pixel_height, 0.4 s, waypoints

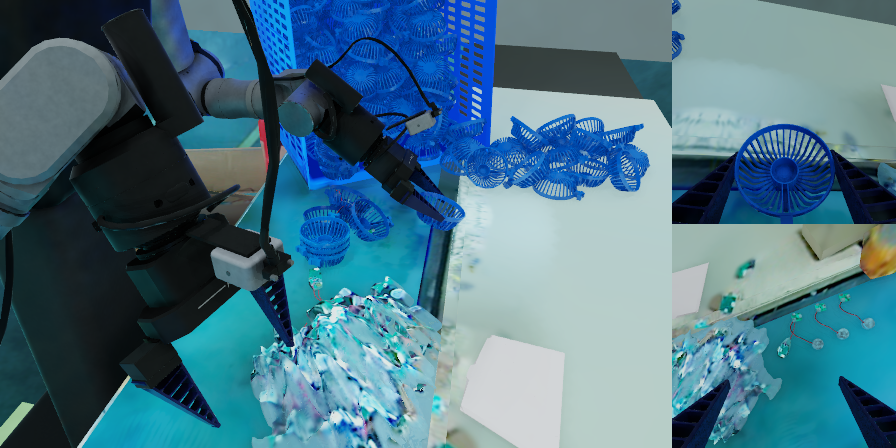R -76 400 353, 47 85 -25, -55 7 -83, 103. L 178 501 812, 80 52 -29, -22 -18 -96, 87. Camera 599, 0 55 83, 100 0 0

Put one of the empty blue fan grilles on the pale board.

R252376199500500500500 L493226077507502482459
